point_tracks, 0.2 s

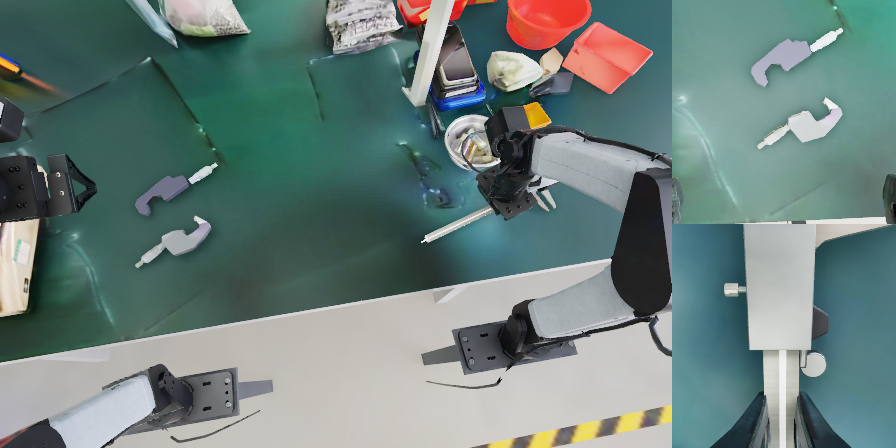R 339 -41 748, 24 28 93, 42 84 -36, 16. L -371 -40 459, -3 -8 100, 99 -14 2, 98. Camera 700, -3 -39 -92
0: (509.8, 182.2, 0.636)
1: (492.9, 197.4, 0.754)
2: (502.7, 211.2, 0.741)
10: (-50.0, 192.4, 0.339)
11: (93.8, 186.3, 0.460)
12: (1.7, 199.3, 0.458)

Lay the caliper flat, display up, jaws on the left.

0: (511.6, 176.5, 0.609)
1: (495.0, 196.0, 0.725)
2: (500.7, 204.0, 0.718)
10: (-12.7, 201.7, 0.355)
11: (114.7, 190.3, 0.473)
12: (33.6, 195.9, 0.474)
